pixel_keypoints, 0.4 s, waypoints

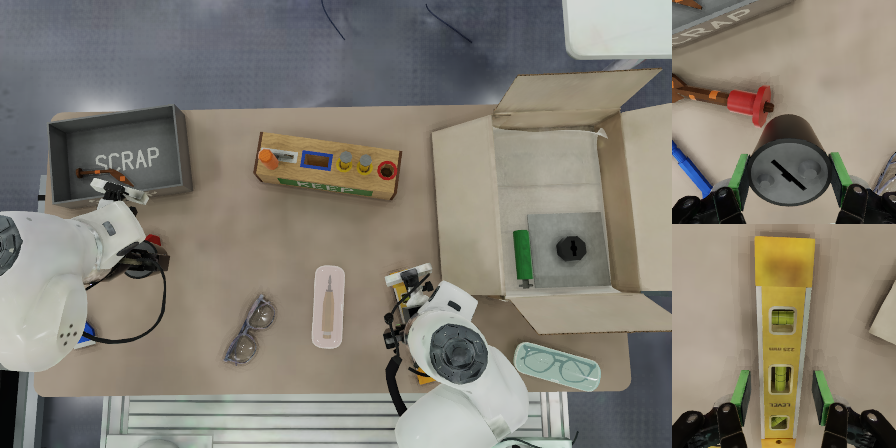R 156 201 860, 2 12 99, 97 -26 1, 58. L -347 63 778, 1 10 99, 99 14 -3, 71. Camera 904, -1 -11 -99

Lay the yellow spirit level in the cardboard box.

R587661516568653514586646513 L260486483312506486285495485
